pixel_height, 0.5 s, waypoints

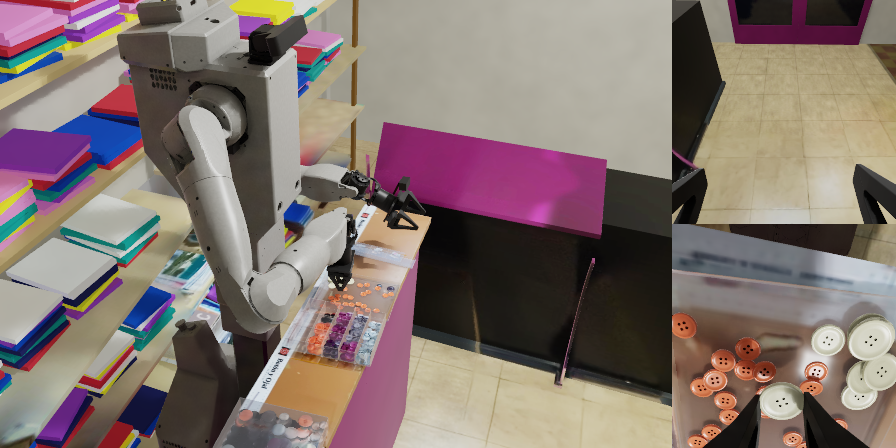R 14 1255 1527, -1 100 0, 17 0 99, 26. L 247 1151 1707, 87 36 -33, -35 -1 -94, 89. Camera 1294, 0 56 83, 100 0 0

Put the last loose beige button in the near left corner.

R335283036500501499491
